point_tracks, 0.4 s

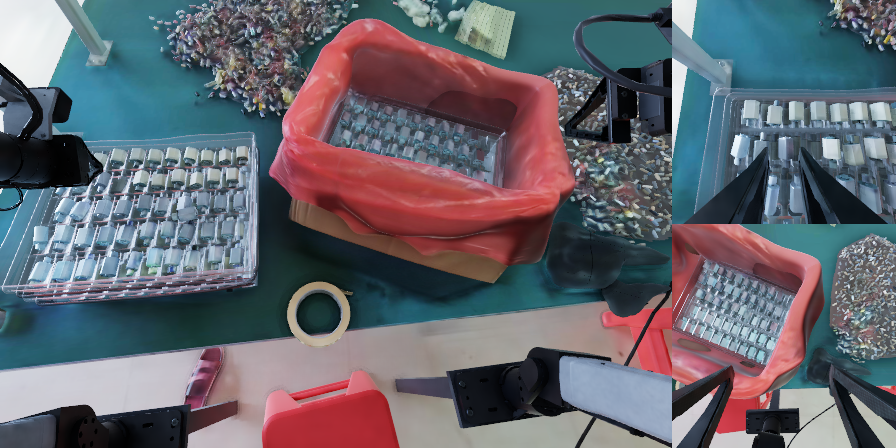R 326 -116 361, -10 -2 99, 99 -6 10, 98. L -399 -89 489, -11 -9 99, 99 -8 10, 33. Camera 550, 6 -45 -89
0: (769.6, 78.7, 0.241)
1: (569.1, 126.2, 0.355)
2: (660.8, 123.0, 0.367)
10: (12.9, 158.6, 0.370)
11: (101.2, 166.4, 0.492)
12: (65.1, 168.3, 0.486)

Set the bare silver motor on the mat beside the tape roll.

10: (17.3, 160.2, 0.373)
11: (103.7, 167.4, 0.494)
12: (68.1, 169.3, 0.489)
